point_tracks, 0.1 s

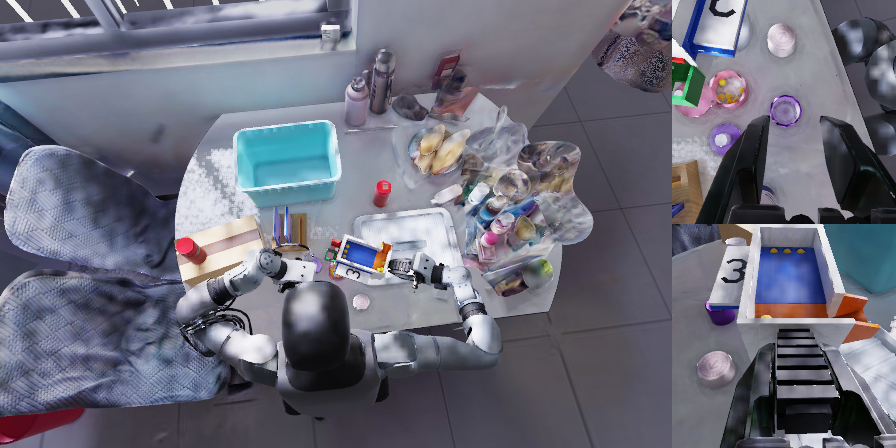R 156 115 967, -89 -13 43, 30 -88 36, 22. L -70 158 923, 60 44 67, -21 89 -40, 34. Camera 1068, -1 -37 -93
0: (438.6, 275.1, 0.916)
1: (391.6, 273.7, 0.960)
2: (395.4, 259.4, 0.975)
10: (275.8, 268.4, 0.843)
11: (306.3, 295.1, 0.912)
12: (311.3, 275.2, 0.934)

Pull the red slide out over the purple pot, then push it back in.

0: (440.1, 279.8, 0.914)
1: (393.8, 275.4, 0.961)
2: (395.5, 268.5, 0.968)
10: (278.3, 265.2, 0.852)
11: (308.2, 291.2, 0.924)
12: (313.1, 271.3, 0.944)
